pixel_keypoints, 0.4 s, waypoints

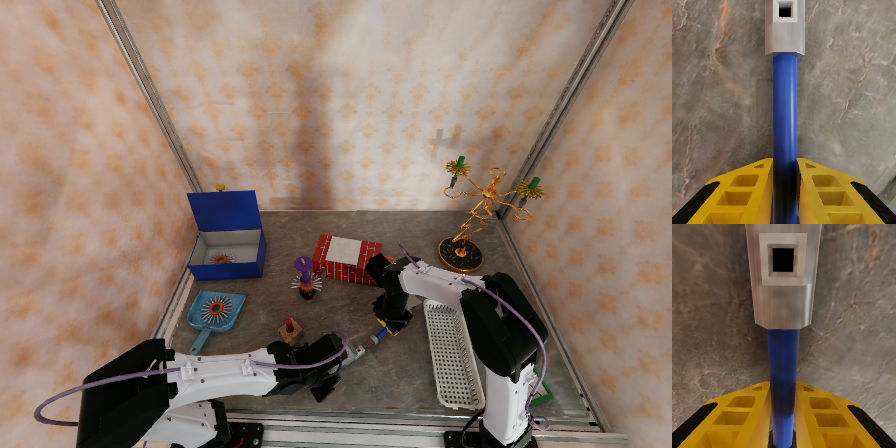R 149 290 819, -1 75 66, 62 52 -58, 14. L -15 378 731, 35 44 82, 59 58 -56, 14. Camera 823, -1 -69 -72

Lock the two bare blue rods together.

R557617493549650489554658498 L474721500496728505493718495
